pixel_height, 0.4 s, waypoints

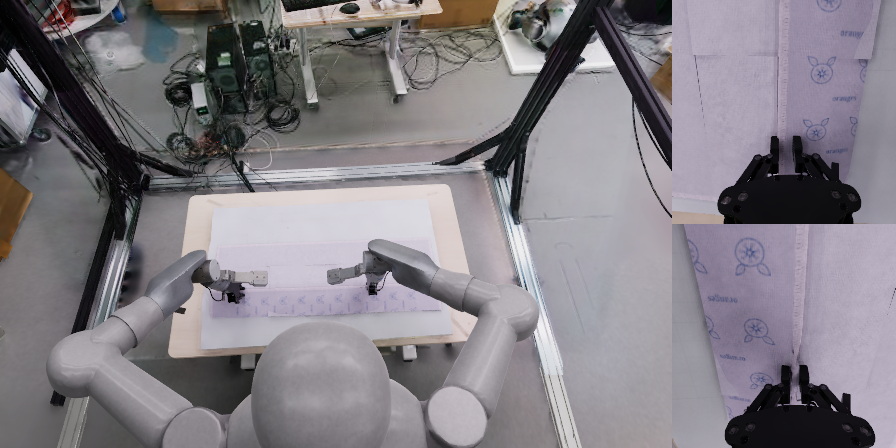R 109 1259 464, -4 100 9, -7 -9 99, 9. L -306 1258 444, 21 97 12, 5 12 -99, 14. Camera 1293, 0 88 48, 100 0 0

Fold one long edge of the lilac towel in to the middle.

R369286035500500500491 L241295030498500500486
